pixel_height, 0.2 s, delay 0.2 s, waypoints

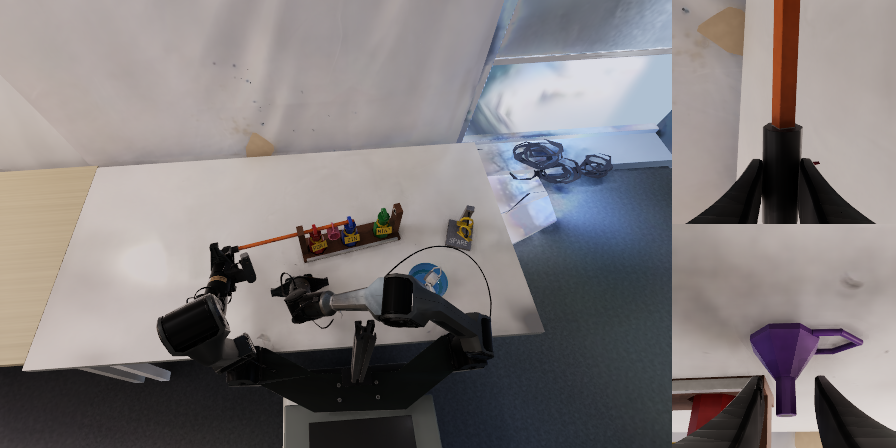R -135 989 400, -12 77 63, -98 1 -20, 29. L -337 907 453, -10 44 89, 12 90 -42, 20. Camera 1031, -2 86 52, 100 3 0

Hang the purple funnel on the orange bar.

R300280042500500500484 L229253124500500500480
